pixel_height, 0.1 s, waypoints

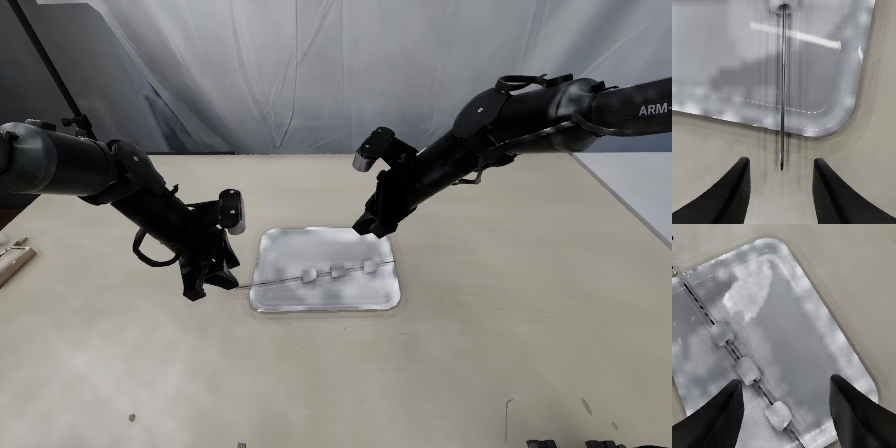R 50 330 356, -54 80 24, 42 1 91, 51. L -176 398 294, 34 94 6, 20 -1 -98, 33. Camera 459, 0 70 71, 100 1 0

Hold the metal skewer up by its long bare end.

R367216128501501499499 L232277047500500501497
